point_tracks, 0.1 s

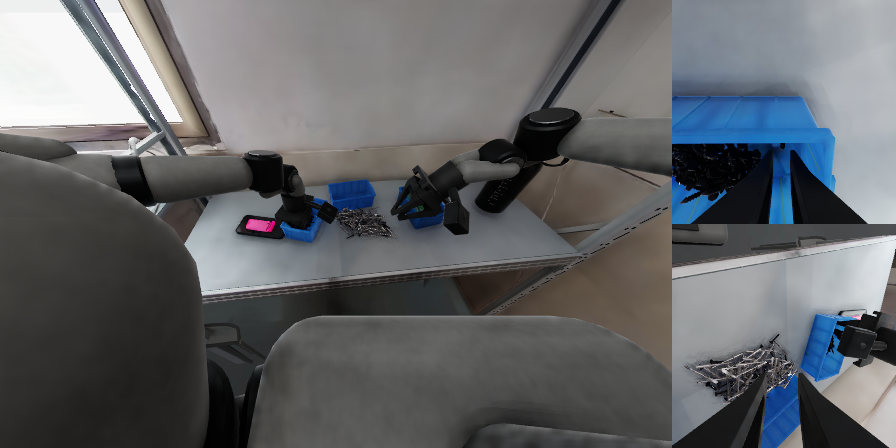R 140 -24 418, -64 53 56, -77 -44 -46, 23. L -104 16 542, 0 70 72, -30 68 -67, 12. Base. Camera 430, 0 -69 -72
0: (452.0, 177.1, 0.352)
1: (404.7, 217.6, 0.428)
2: (393.0, 208.6, 0.408)
10: (293.4, 196.0, 0.456)
11: (297.7, 233.5, 0.532)
12: (302.4, 225.7, 0.553)
base: (0.000, 0.000, 0.000)

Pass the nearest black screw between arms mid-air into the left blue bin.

0: (452.1, 177.2, 0.352)
1: (404.9, 217.7, 0.429)
2: (392.8, 208.4, 0.408)
10: (293.4, 196.0, 0.456)
11: (297.3, 234.2, 0.530)
12: (302.8, 225.1, 0.555)
